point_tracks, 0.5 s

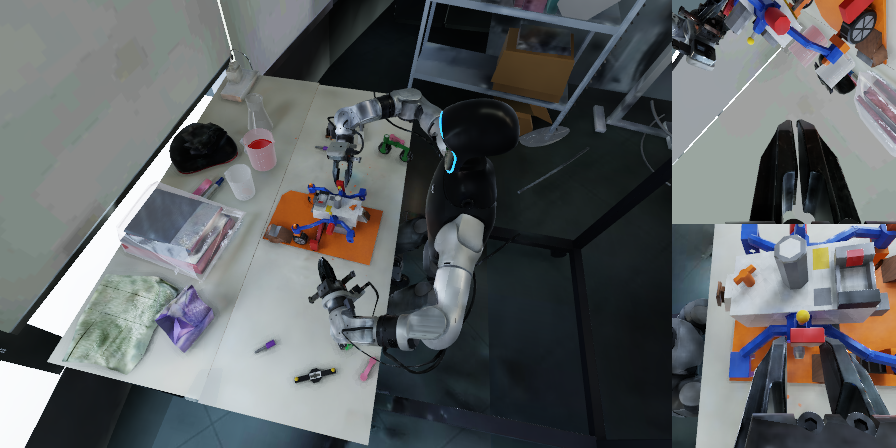R 15 -116 979, -8 98 20, -96 -14 26, 19. L -32 92 834, -32 -75 58, -65 61 45, 0. Camera 902, 0 -53 -85
0: (345.0, 139.8, 0.955)
1: (347.9, 184.0, 0.974)
2: (334.6, 182.5, 0.984)
10: (338.6, 306.2, 0.765)
11: (320.1, 264.3, 0.839)
12: (325.3, 259.6, 0.830)

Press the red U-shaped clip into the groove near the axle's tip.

0: (345.9, 143.1, 0.964)
1: (345.8, 186.5, 0.985)
2: (339.1, 185.8, 0.990)
10: (338.7, 306.2, 0.765)
11: (320.1, 264.3, 0.839)
12: (325.4, 259.6, 0.830)
